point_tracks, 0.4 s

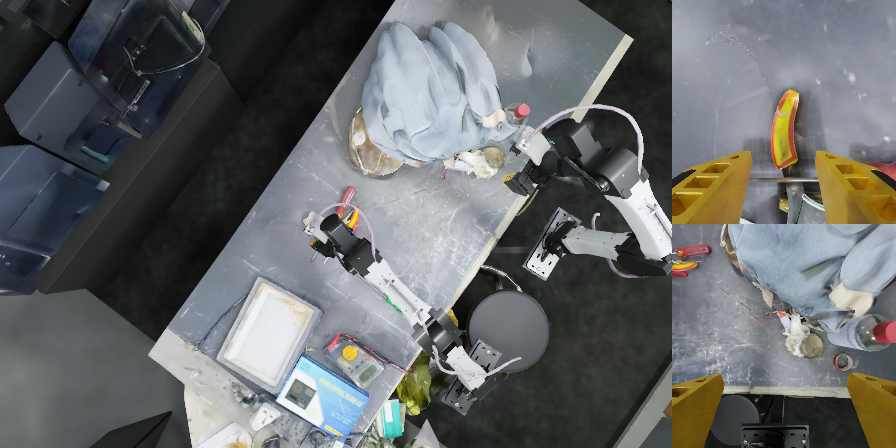R 432 -148 1069, -38 -17 91, 55 -83 7, 94. L -43 26 1315, -50 -20 85, 52 -84 11, 49. Camera 1356, 0 -6 -100
0: (562.5, 163.5, 0.960)
1: (507.2, 180.7, 1.065)
2: (532.6, 140.9, 1.073)
10: (342.2, 242.7, 1.213)
11: (327.4, 223.0, 1.319)
12: (314.8, 243.2, 1.311)

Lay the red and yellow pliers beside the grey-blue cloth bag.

0: (562.5, 163.5, 0.960)
1: (507.2, 180.7, 1.065)
2: (532.6, 140.8, 1.073)
10: (340.4, 242.4, 1.207)
11: (324.6, 222.6, 1.311)
12: (311.9, 243.2, 1.303)
